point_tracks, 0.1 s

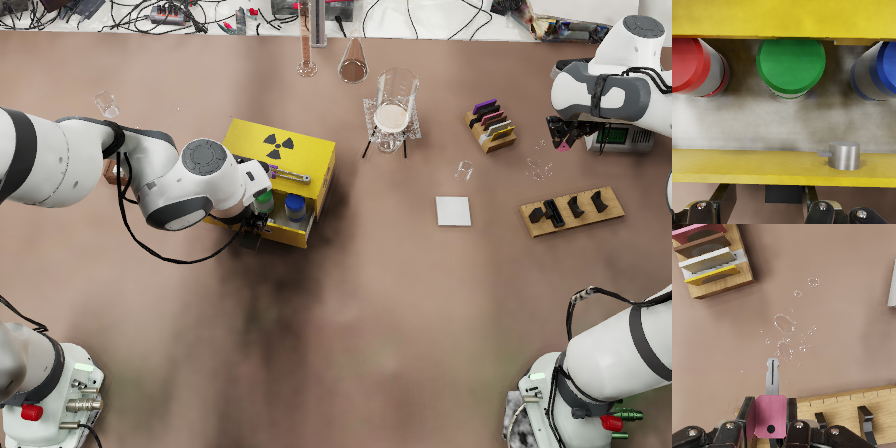R 519 -188 1223, 0 43 90, 100 -8 4, 25. L -207 5 1192, 2 32 95, 97 23 -10, 51. Camera 1184, 2 -44 -90
0: (585.9, 108.5, 1.114)
1: (554.0, 142.2, 1.222)
2: (573.3, 140.7, 1.224)
10: (231.9, 207.1, 1.078)
11: (257.9, 229.7, 1.188)
12: (227.7, 222.4, 1.195)

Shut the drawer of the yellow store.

0: (568.9, 114.6, 1.099)
1: (542.9, 148.1, 1.206)
2: (551.6, 147.7, 1.207)
10: (234.0, 198.1, 1.086)
11: (259.3, 221.5, 1.197)
12: (229.5, 213.9, 1.203)
